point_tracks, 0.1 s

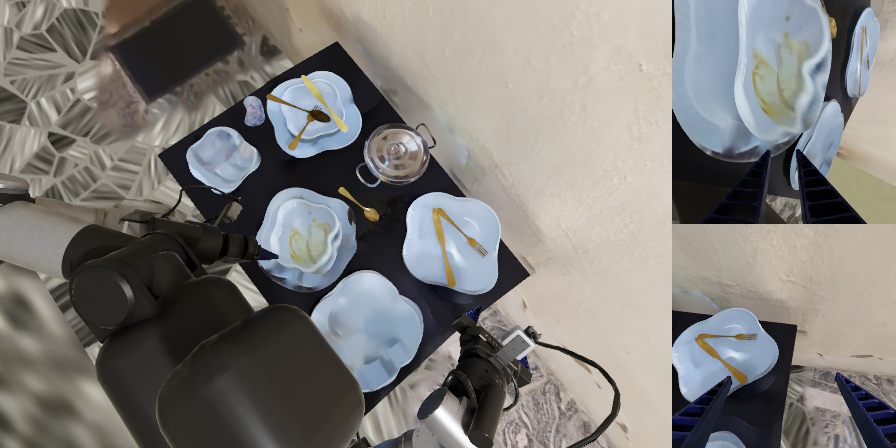R 338 209 855, 54 -44 72, 73 67 -13, 103. L -157 80 1016, 72 15 67, 69 -16 -70, 27. Camera 1098, 0 -25 -97
0: (484.3, 366.3, 0.768)
1: (477.5, 305.1, 0.863)
2: (524.6, 347.5, 0.846)
10: (227.5, 251.3, 0.935)
11: (277.5, 255.7, 0.999)
12: (266.1, 257.7, 1.032)

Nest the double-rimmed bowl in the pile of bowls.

10: (224.2, 246.2, 0.943)
11: (273.5, 249.0, 1.011)
12: (261.8, 252.1, 1.044)
